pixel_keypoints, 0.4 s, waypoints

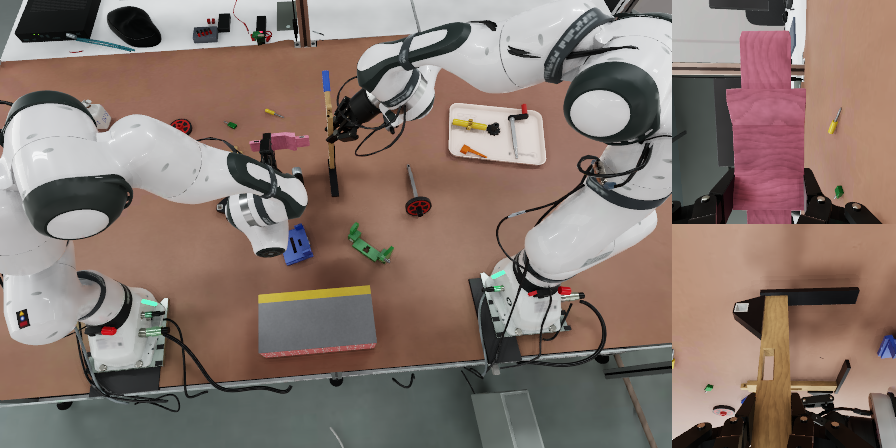R -14 -248 1070, -65 38 66, 10 90 -42, 31. L -190 -227 1095, -10 -84 53, 4 53 84, 55. Camera 1050, -1 -42 -91

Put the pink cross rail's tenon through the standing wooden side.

R525329500495362494496370506 L452435528452388500450377530
